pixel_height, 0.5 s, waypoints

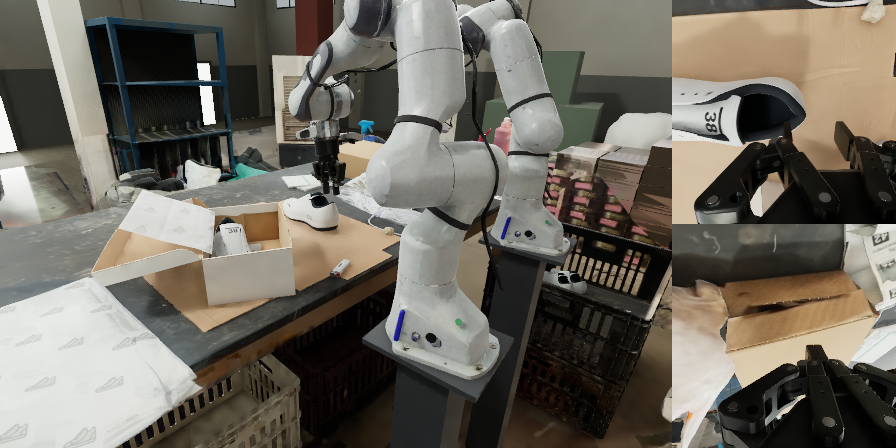R 290 356 1726, -48 84 26, -72 -20 -67, 2. L -12 398 1201, 10 98 -14, 63 -17 -75, 46. Camera 540, 0 39 92, 100 -1 0

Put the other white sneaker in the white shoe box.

R402144184500500500499 L333207089501502500499
